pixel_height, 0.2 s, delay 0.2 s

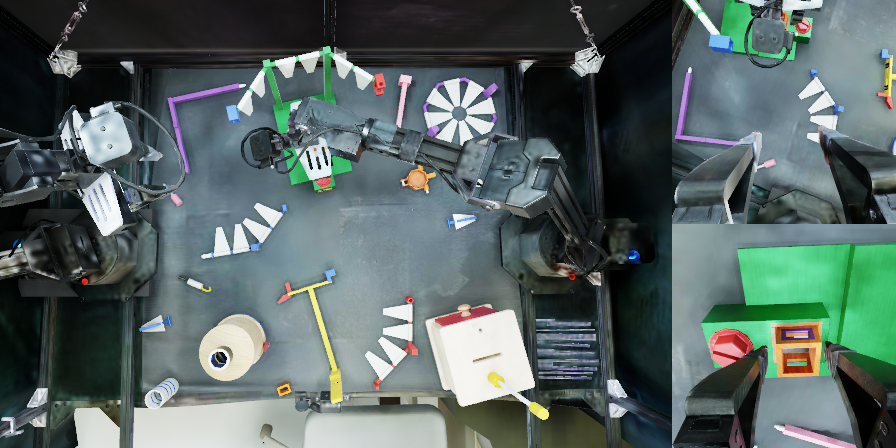R -23 805 223, 1 100 0, -23 1 97, 44. L -242 558 124, 50 83 22, 40 0 -92, 45. Camera 857, 2 100 9, 100 -2 0

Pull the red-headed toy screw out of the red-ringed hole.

R317154052500500500501 L174167315509508492501
